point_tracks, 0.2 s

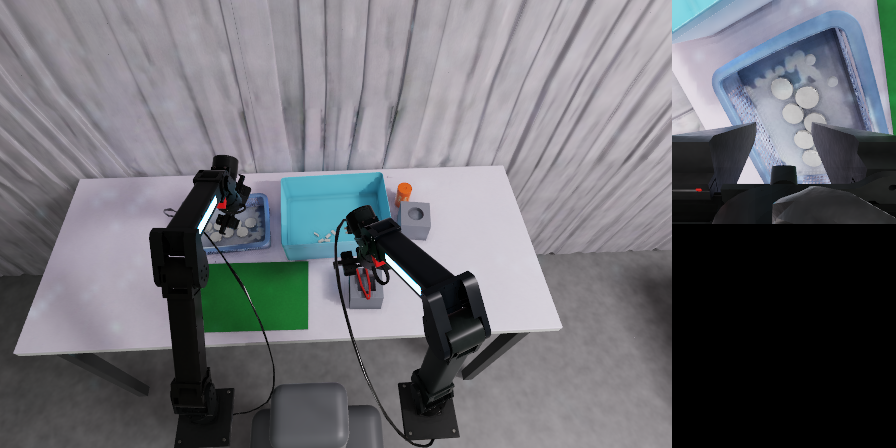R 74 112 1046, -6 35 94, -98 14 -12, 53. L -279 -35 1177, 0 25 97, -29 93 -24, 51. Camera 1096, 1 -55 -83
0: (371.6, 254.4, 0.934)
1: (378.7, 265.2, 1.051)
2: (350.9, 269.6, 1.042)
10: (228.9, 199.3, 1.061)
11: (235.2, 223.3, 1.169)
12: (243.7, 200.7, 1.185)

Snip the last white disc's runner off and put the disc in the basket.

0: (371.8, 254.9, 0.933)
1: (379.3, 265.9, 1.049)
2: (351.4, 270.3, 1.041)
10: (226.5, 203.2, 1.026)
11: (233.9, 224.2, 1.139)
12: (242.4, 200.2, 1.150)
